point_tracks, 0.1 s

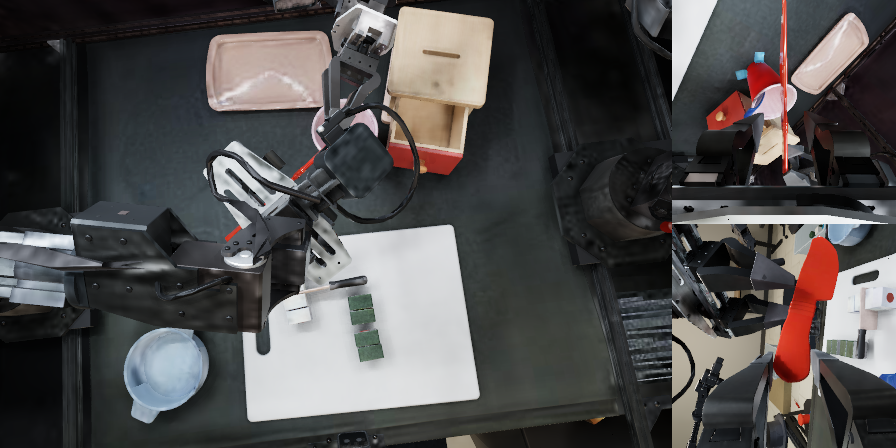R -3 -104 481, -33 94 8, -15 -13 98, 30. L -49 -46 480, 5 -40 92, -67 -69 -26, 38. Camera 714, -1 -19 -98
0: (369.4, 25.5, 0.471)
1: (337.0, 128.7, 0.457)
2: (330.8, 132.2, 0.505)
10: (272.4, 226.3, 0.370)
11: (273.5, 164.0, 0.472)
12: (310.1, 201.6, 0.488)

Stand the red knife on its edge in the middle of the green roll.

0: (369.2, 25.5, 0.471)
1: (334.8, 130.0, 0.471)
2: (332.3, 131.3, 0.491)
10: (276.2, 219.5, 0.381)
11: (275.3, 160.3, 0.483)
12: (310.9, 196.3, 0.499)
